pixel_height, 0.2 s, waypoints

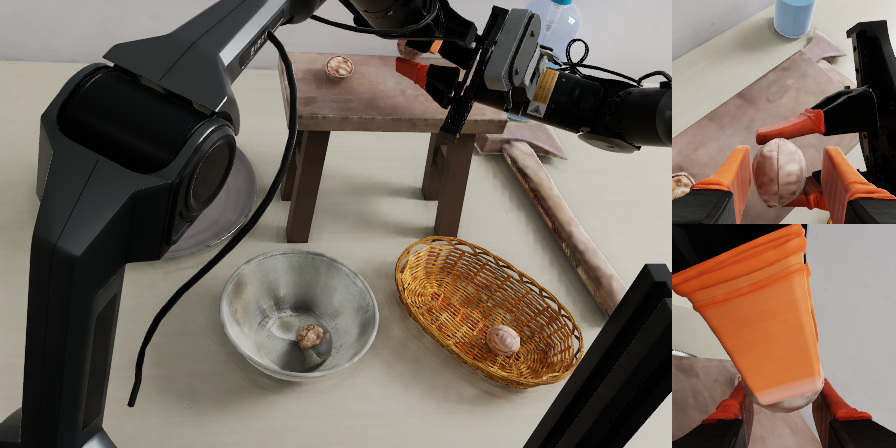R 150 443 706, -92 2 39, 34 -46 82, 34. L 143 411 695, 46 68 56, 82 -8 -57, 40. Camera 704, 10 71 70, 99 -14 0

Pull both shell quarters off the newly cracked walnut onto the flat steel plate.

R417052261502501500493 L413033290499500500499
